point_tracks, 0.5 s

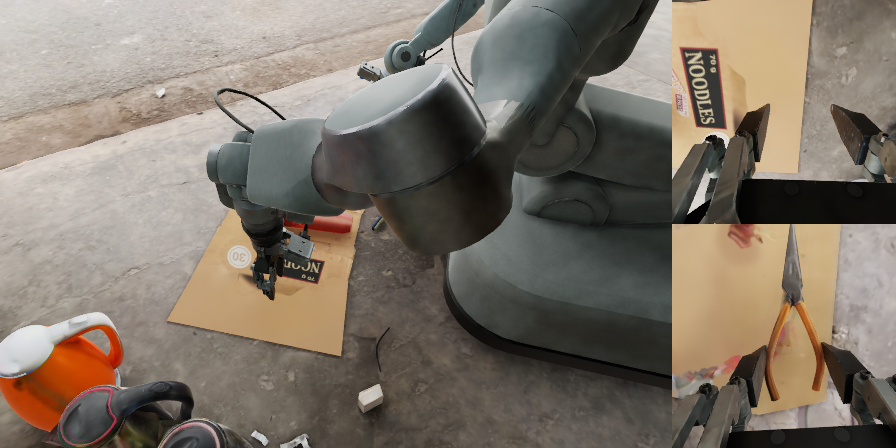R 65 -264 1305, -37 59 72, 19 -71 68, 51. L -117 119 808, 1 68 73, -19 72 -67, 56. Camera 869, -1 -68 -73
0: (373.0, 110.5, 1.219)
1: (354.9, 146.9, 1.281)
2: (358.3, 134.0, 1.329)
10: (267.8, 245.4, 0.721)
11: (270.3, 301.3, 0.783)
12: (281.4, 269.8, 0.834)

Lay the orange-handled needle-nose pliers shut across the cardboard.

0: (372.2, 121.0, 1.247)
1: (355.6, 152.1, 1.324)
2: (356.9, 146.8, 1.343)
10: (267.8, 245.4, 0.721)
11: (270.2, 301.5, 0.783)
12: (281.4, 269.5, 0.834)
